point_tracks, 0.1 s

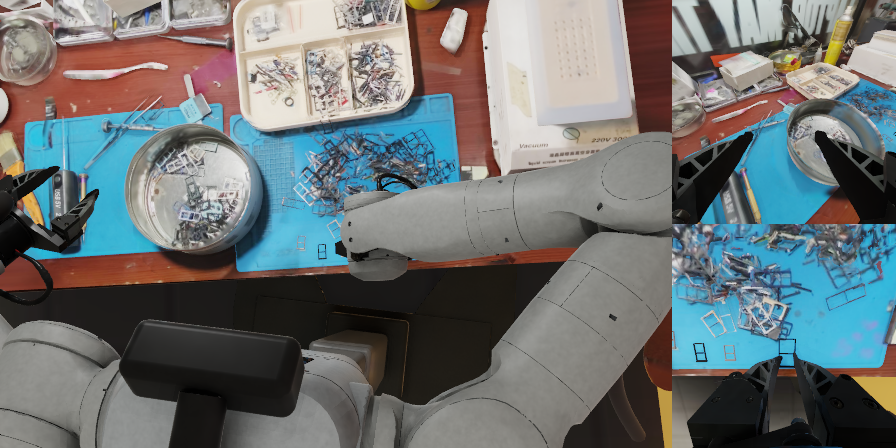R 87 43 1003, 14 12 98, 99 -5 -13, 21. L -404 -65 924, 48 -63 62, 86 46 -19, 82. Camera 1019, -14 -12 -98
0: (383.9, 243.4, 0.886)
1: (376.2, 250.3, 1.006)
2: (400.7, 249.3, 1.001)
10: (8.3, 231.8, 0.851)
11: (98.2, 197.0, 0.914)
12: (46.0, 166.8, 0.934)

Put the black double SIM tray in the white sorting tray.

0: (383.6, 243.2, 0.885)
1: (378.4, 250.1, 1.006)
2: (398.9, 249.2, 1.001)
